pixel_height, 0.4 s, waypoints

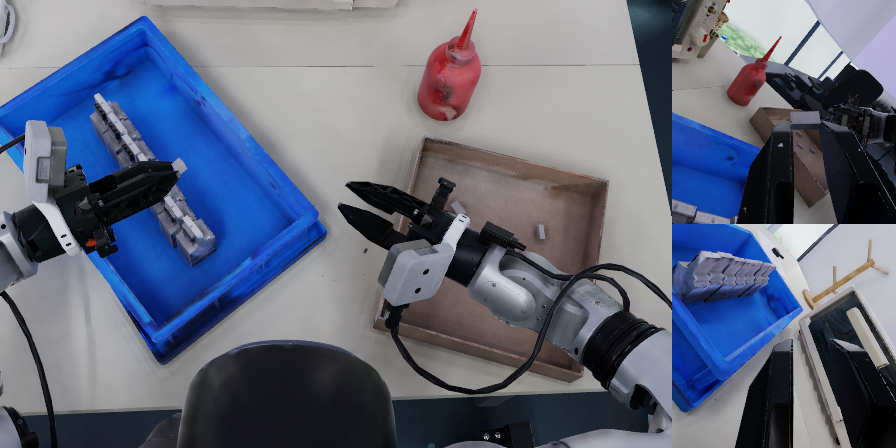R 61 707 282, -86 10 49, 24 -78 58, 20. L -108 686 294, 88 -3 47, 35 -62 -70, 15. Camera 861, 6 94 34, 100 -6 0

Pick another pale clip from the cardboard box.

R402208137514489447501 L111175164520498534485
